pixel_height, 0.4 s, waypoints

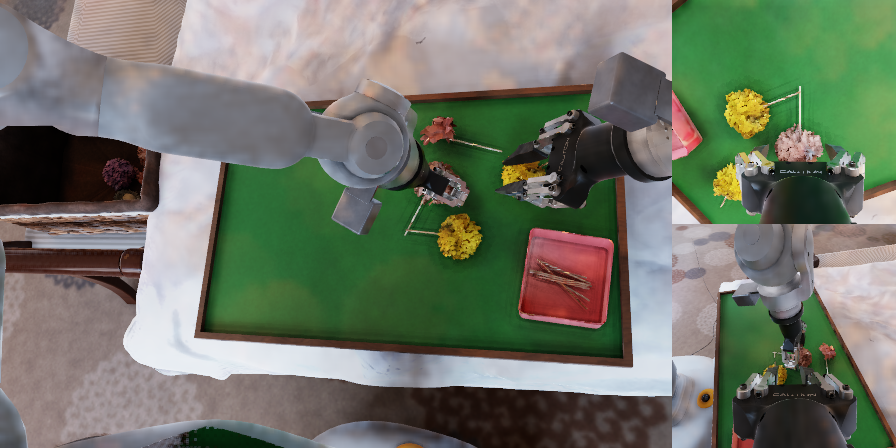R 7 642 253, -61 76 20, 32 0 95, 33. L -92 829 326, 14 97 20, -84 0 55, 84. Camera 914, -27 91 31, 96 28 0

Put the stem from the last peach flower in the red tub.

R507176272500500500501 L435183086500500500429
